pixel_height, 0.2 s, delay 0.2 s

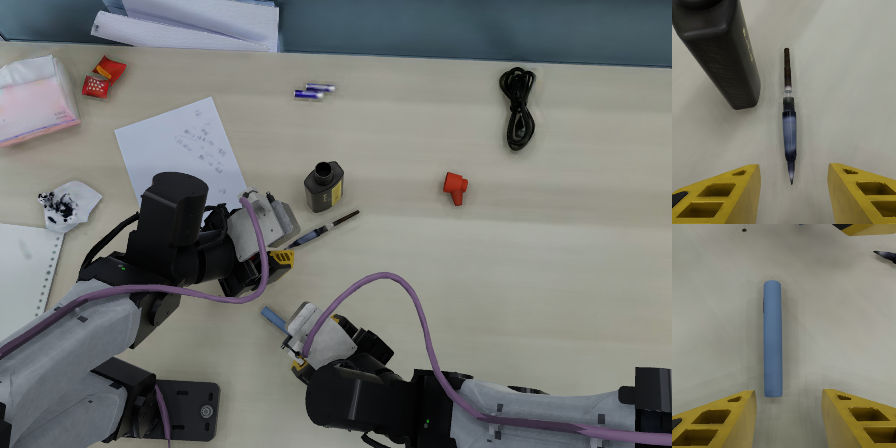R -26 771 77, -53 70 47, 63 -4 77, 34. L -74 745 203, 68 66 33, 45 -1 -89, 35. Camera 796, 0 96 29, 100 0 0

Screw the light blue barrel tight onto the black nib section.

R298339015502498508499 L278242051500500500499
